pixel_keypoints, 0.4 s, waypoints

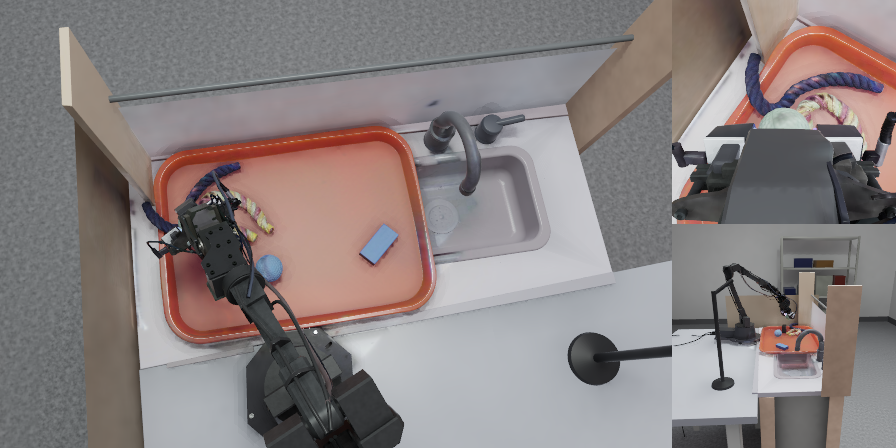R -195 -1 802, -38 -12 92, 75 -62 23, 36. Camera 947, 5 -27 -96

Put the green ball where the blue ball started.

R372627468370627488383614477
